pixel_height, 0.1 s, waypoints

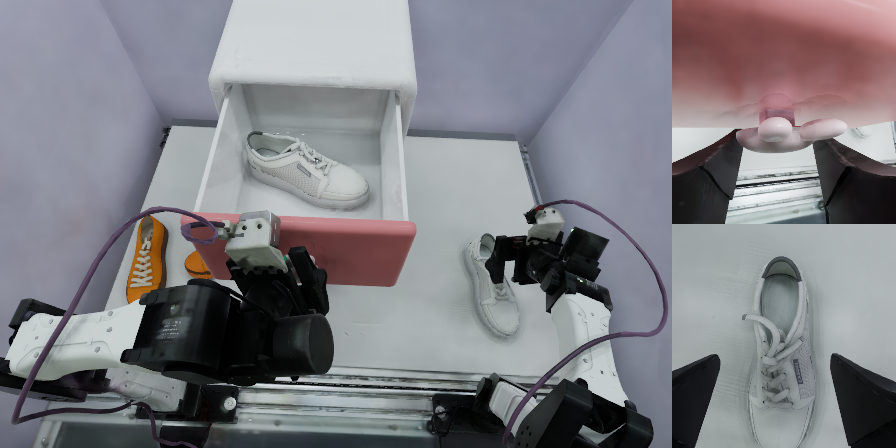R 397 758 372, -12 64 76, 99 4 13, 89. L -38 521 230, 24 42 88, 92 -38 -7, 56. Camera 894, 2 85 52, 100 -2 0

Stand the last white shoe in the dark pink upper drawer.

R497279072492502503501 L302275373500500500494
